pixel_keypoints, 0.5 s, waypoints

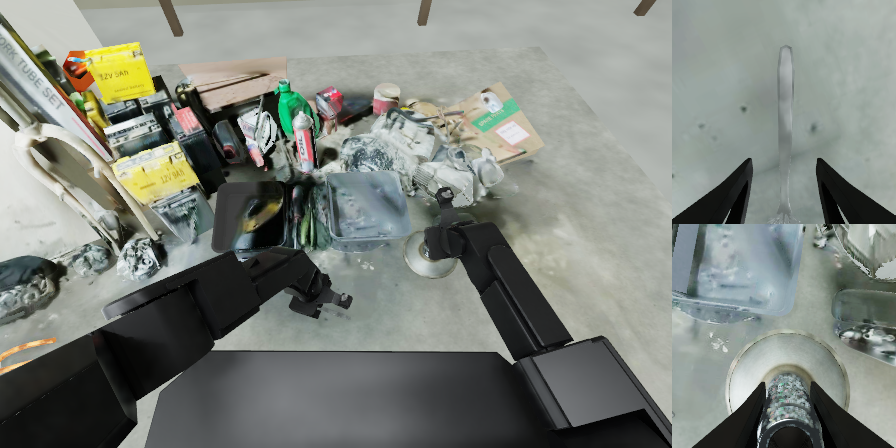R 226 36 685, -9 4 99, 98 -18 10, 34. L -44 209 767, 20 58 79, -34 79 -50, 49. Base. Camera 780, 0 -53 -85

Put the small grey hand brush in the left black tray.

R624524500594525503602522498 L470592510478643505489602510 B500500500
